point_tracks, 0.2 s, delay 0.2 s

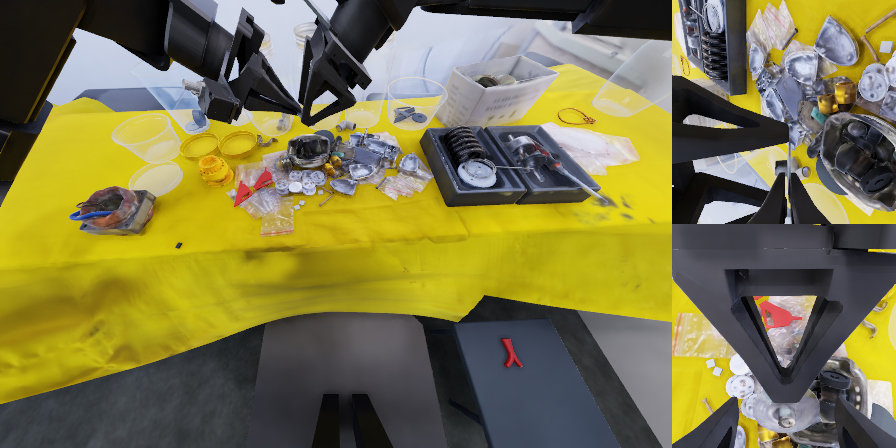R -44 -179 287, -63 48 61, -17 -85 50, 54. L -65 -176 283, 75 21 63, -63 49 60, 3. Base. Camera 289, -1 -50 -87
0: (363.5, 16.6, 0.214)
1: (309.6, 121.2, 0.269)
2: (305.0, 94.9, 0.306)
10: (195.7, 42.2, 0.208)
11: (289.3, 113.4, 0.290)
12: (296.8, 100.3, 0.276)
base: (0.000, 0.000, 0.000)

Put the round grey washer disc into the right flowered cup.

0: (369.9, 11.8, 0.209)
1: (317.3, 122.6, 0.262)
2: (309.4, 96.3, 0.301)
10: (181.6, 33.2, 0.199)
11: (282.8, 110.0, 0.277)
12: (289.3, 97.9, 0.265)
